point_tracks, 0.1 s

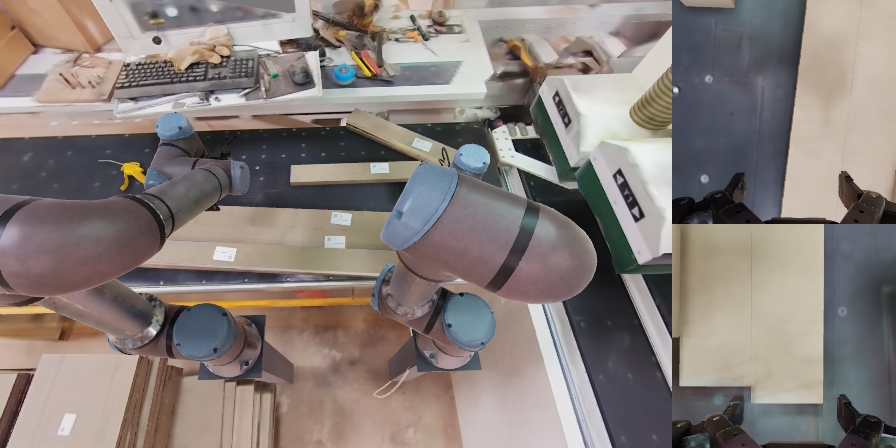R 318 -7 1065, 3 47 88, 6 -88 46, 87. L -363 -81 1068, 2 46 89, 6 88 -46, 87. Camera 975, -2 -47 -88
0: (450.4, 201.2, 0.959)
1: (441.4, 237.5, 1.040)
2: (438.7, 206.7, 1.090)
10: (203.5, 174.7, 0.962)
11: (215.8, 212.9, 1.044)
12: (219.2, 183.2, 1.093)

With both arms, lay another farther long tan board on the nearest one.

0: (447.7, 204.7, 0.977)
1: (439.0, 240.2, 1.059)
2: (436.4, 209.7, 1.108)
10: (203.6, 174.7, 0.962)
11: (215.8, 212.9, 1.044)
12: (219.2, 183.2, 1.093)
